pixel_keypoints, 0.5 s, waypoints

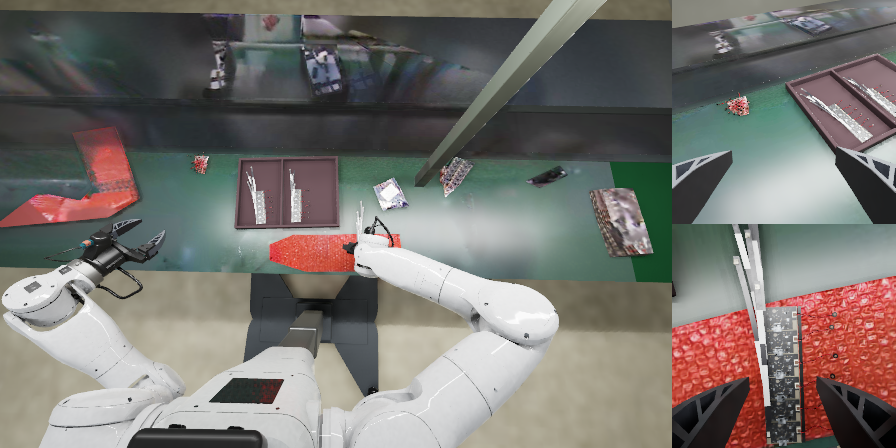R 96 100 882, 3 6 100, 98 20 -4, 53. L -540 12 713, 32 -60 74, 91 40 -7, 90. Camera 938, 0 -21 -98

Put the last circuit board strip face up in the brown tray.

R529545549515539542536546542
